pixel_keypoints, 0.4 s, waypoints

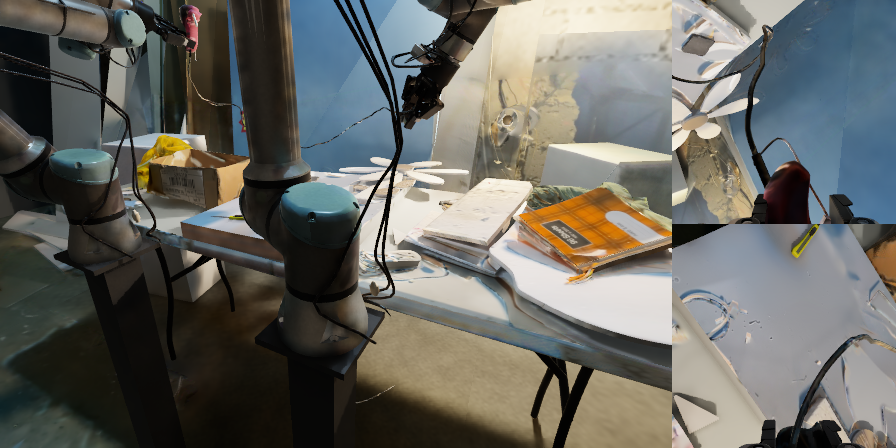R 178 -262 902, -43 68 59, -38 -73 57, 30. L -439 -546 1061, 62 5 78, -54 -70 48, 41. Camera 437, 0 -92 -39

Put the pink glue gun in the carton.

R553250640532310644528303620 L312197500352224491355229509
